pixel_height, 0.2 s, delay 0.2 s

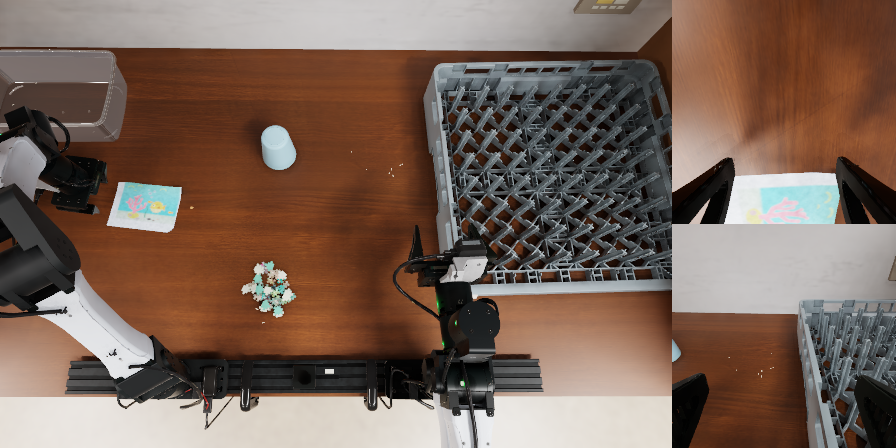R 195 709 214, -5 9 99, 100 2 5, 94. L -497 857 336, -2 100 6, 12 -6 99, 65. Camera 885, 1 95 30, 100 -1 0

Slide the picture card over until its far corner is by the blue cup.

R444232176 L104203012494499497498
